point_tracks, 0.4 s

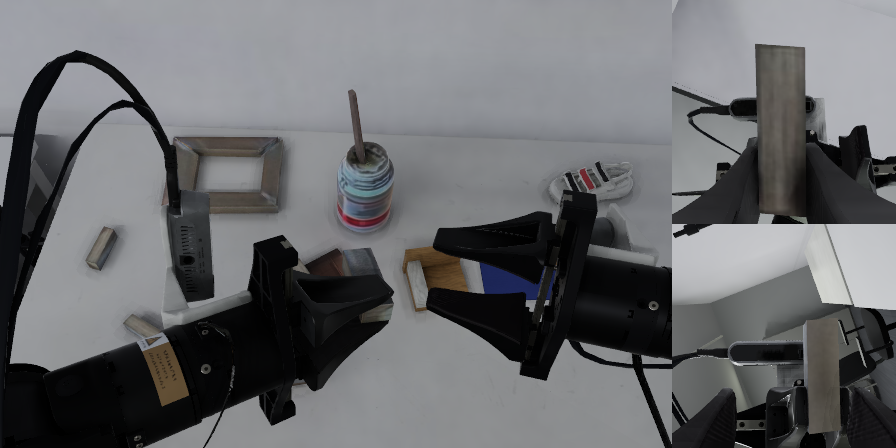R 79 34 410, -96 -17 24, -1 83 56, 46. L 21 56 408, 86 -26 44, 5 -82 -57, 16. Camera 762, 0 -56 -83
0: (640.1, 309.3, 0.381)
1: (457.2, 233.8, 0.391)
2: (446.0, 309.2, 0.428)
10: (198.1, 370.6, 0.355)
11: (368.9, 285.6, 0.398)
12: (364.9, 324.9, 0.418)

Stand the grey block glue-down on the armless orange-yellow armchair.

0: (575.7, 317.4, 0.406)
1: (407.7, 241.9, 0.414)
2: (398.3, 311.5, 0.451)
10: (197.7, 362.0, 0.349)
11: (370.2, 277.6, 0.391)
12: (369.6, 299.8, 0.403)
